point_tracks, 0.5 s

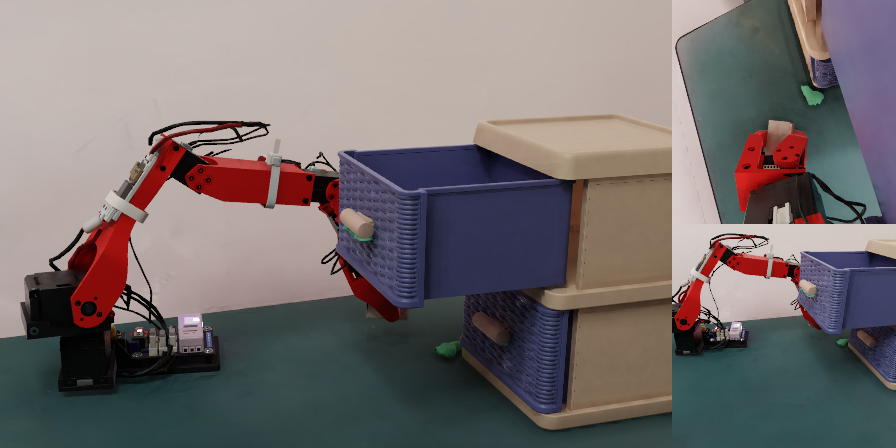R 39 57 734, 44 79 43, 3 46 -89, 21. Camera 287, 0 -96 -27
0: (316.9, 169.1, 0.683)
1: (386.1, 285.6, 0.753)
2: (390.4, 314.7, 0.716)

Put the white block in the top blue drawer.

0: (306.7, 162.3, 0.682)
1: (378.2, 285.9, 0.743)
2: (380.3, 300.0, 0.725)
